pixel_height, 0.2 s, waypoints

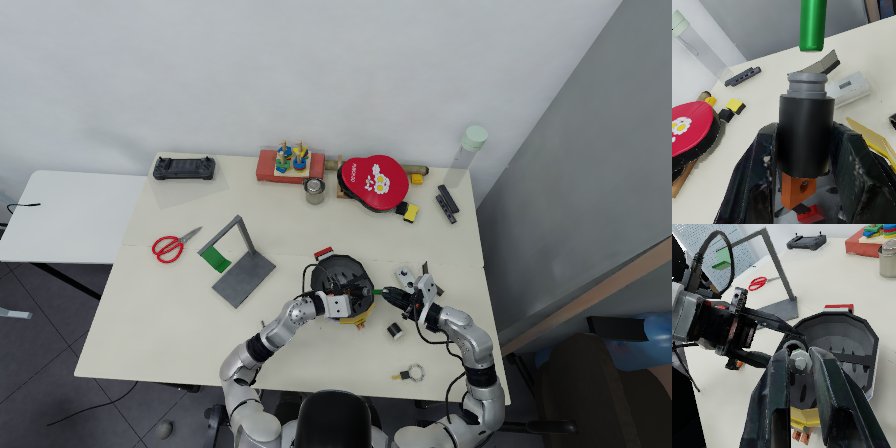R 138 816 277, -83 24 51, 56 36 74, 13. L 74 872 296, 88 28 38, 20 49 -85, 28. Camera 1061, 2 87 49, 100 -2 0

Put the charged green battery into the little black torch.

R385292245500500500487 L358292189500500500486
